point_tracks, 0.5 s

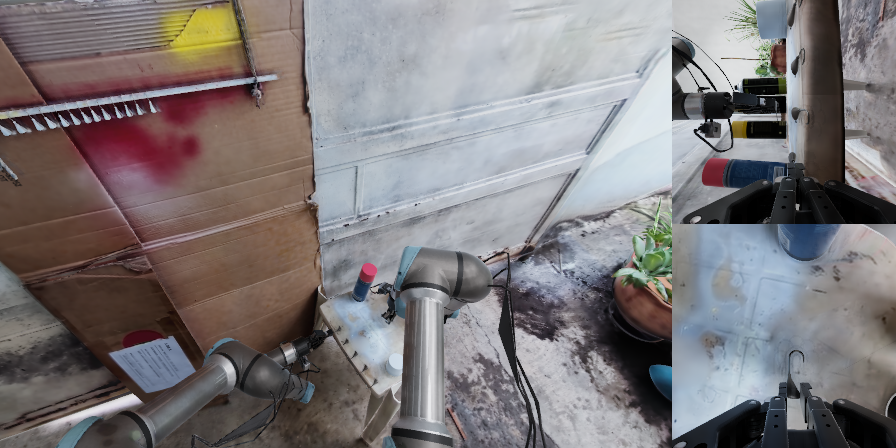R 233 416 1437, -12 76 64, 70 -39 59, 17. L -27 463 1410, 85 -28 44, -12 72 68, 2. Camera 1371, 0 -68 -73
0: (396.2, 303.1, 1.360)
1: (387.1, 322.2, 1.426)
2: (392.3, 317.4, 1.448)
10: (304.6, 345.2, 1.357)
11: (329.5, 334.1, 1.418)
12: (330.0, 331.5, 1.403)

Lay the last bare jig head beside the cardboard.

0: (382.7, 301.7, 1.359)
1: (376.2, 319.8, 1.431)
2: (378.0, 316.4, 1.445)
10: (305.1, 347.8, 1.351)
11: (329.2, 335.1, 1.416)
12: (329.7, 332.7, 1.402)
